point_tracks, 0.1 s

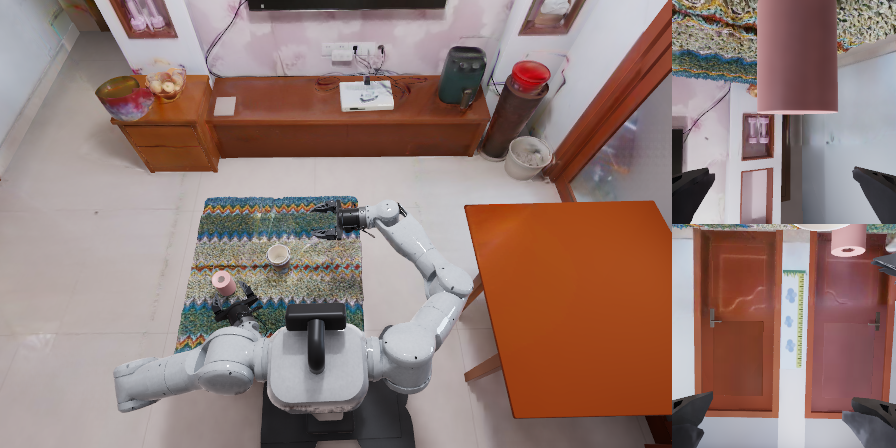R -77 -12 1248, -99 8 11, 1 86 -51, 77. L -374 225 1283, -49 -59 64, -86 45 -25, 78. Camera 1362, -1 -51 -86
0: (348.5, 217.8, 1.234)
1: (313.5, 208.4, 1.272)
2: (312.8, 233.1, 1.223)
10: (239.6, 314.5, 1.207)
11: (215.0, 295.6, 1.271)
12: (241.3, 281.8, 1.295)

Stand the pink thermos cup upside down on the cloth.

done
